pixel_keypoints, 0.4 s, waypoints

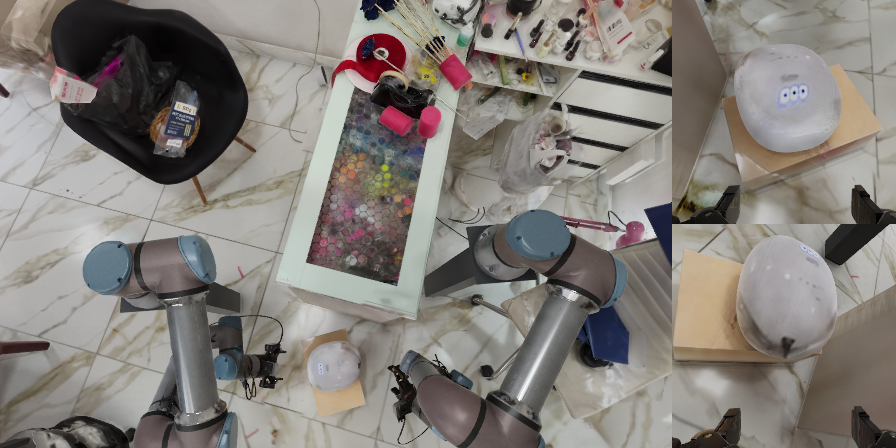R 205 564 1441, -42 -15 89, -15 -96 -23, 88. L -198 521 1448, 48 28 83, -10 96 -26, 88. Camera 1858, -1 -27 -96

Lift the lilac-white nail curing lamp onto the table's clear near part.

R567750549547742540548705541 L429708546449731538453687540
